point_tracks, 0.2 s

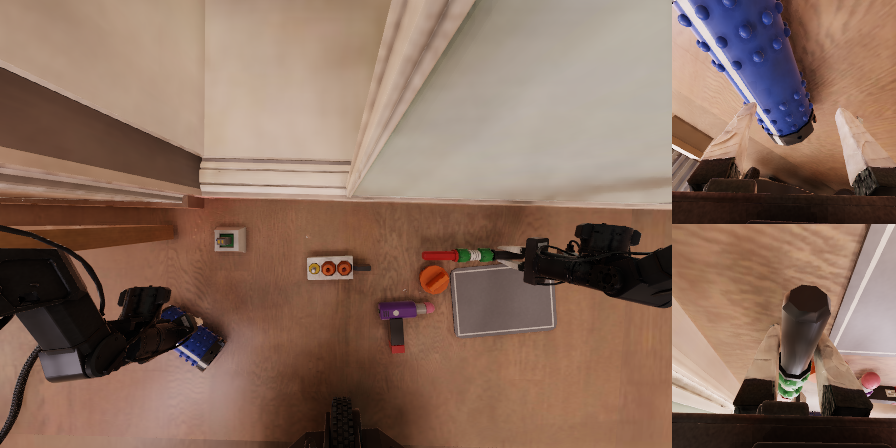R 457 84 550, -30 -9 95, 2 99 10, 25. L -384 277 514, -14 36 92, 81 -49 32, 63. Camera 605, 0 3 -100
0: (563.4, 268.0, 0.437)
1: (503.6, 246.7, 0.548)
2: (502.5, 262.7, 0.553)
10: (152.9, 340.2, 0.403)
11: (202.2, 321.8, 0.527)
12: (168.2, 343.1, 0.501)

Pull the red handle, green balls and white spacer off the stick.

0: (553.5, 270.6, 0.426)
1: (493.8, 254.2, 0.539)
2: (493.4, 261.5, 0.540)
10: (155.9, 340.0, 0.401)
11: (205.9, 321.6, 0.524)
12: (171.4, 339.4, 0.502)
